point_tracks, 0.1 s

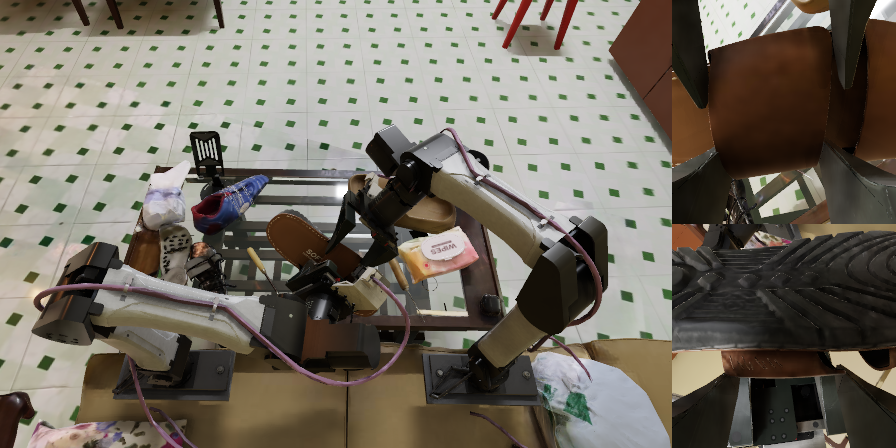R 16 58 692, -67 63 40, 74 58 32, 66. L -26 91 711, 23 -60 77, 64 69 34, 57. Camera 948, 2 -54 -84
0: (394.3, 213.5, 0.644)
1: (326.6, 243.1, 0.678)
2: (362.6, 270.2, 0.706)
10: (302.3, 327.0, 0.619)
11: (335.5, 287.6, 0.724)
12: (307.8, 260.4, 0.698)

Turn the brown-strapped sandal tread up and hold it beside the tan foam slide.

0: (392.3, 213.0, 0.647)
1: (321.7, 240.2, 0.678)
2: (363.8, 272.2, 0.710)
10: (302.4, 326.8, 0.618)
11: (329.0, 280.1, 0.716)
12: (315.9, 267.2, 0.704)
